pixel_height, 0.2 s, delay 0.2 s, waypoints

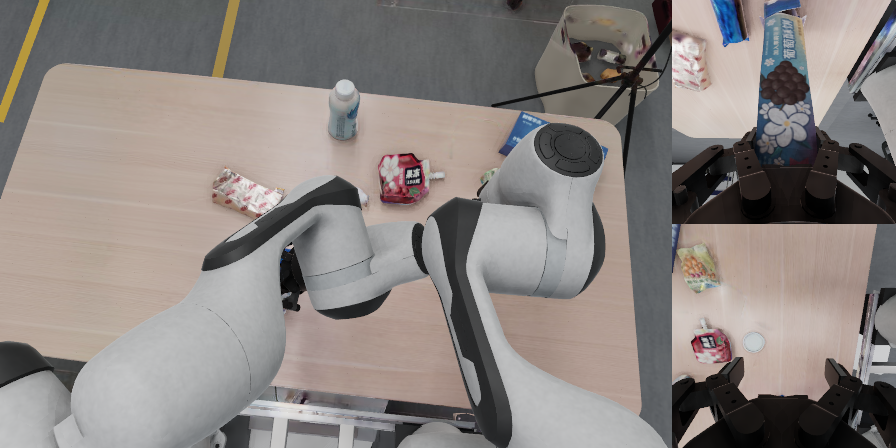R 236 804 261, -2 100 1, -10 1 -99, 85. L -108 900 237, -72 69 7, -10 1 -100, 52. Camera 1119, 2 94 34, 100 -2 0

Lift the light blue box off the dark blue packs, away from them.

L232271218496500471460
